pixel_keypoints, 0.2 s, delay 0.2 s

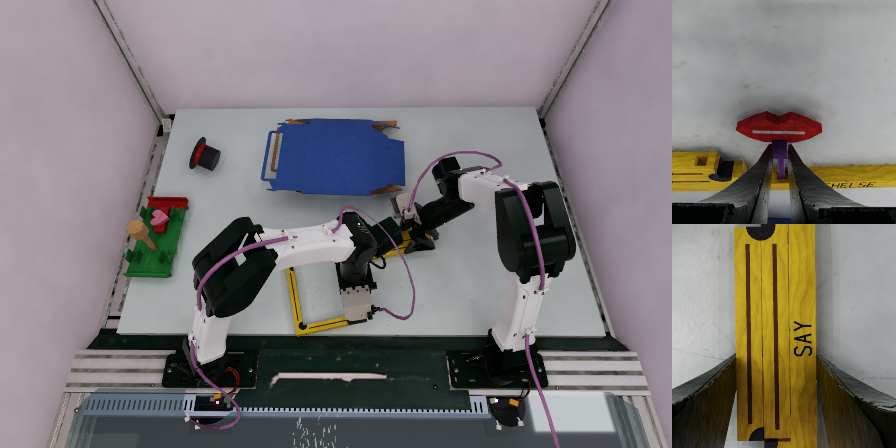R 168 41 1027, -74 47 48, -20 -84 50, 55. L 35 114 988, 2 48 87, -99 15 -5, 10. Camera 941, -3 -49 -87

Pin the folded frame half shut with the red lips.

R609490500568533510565515490 L517552486512584487521582487
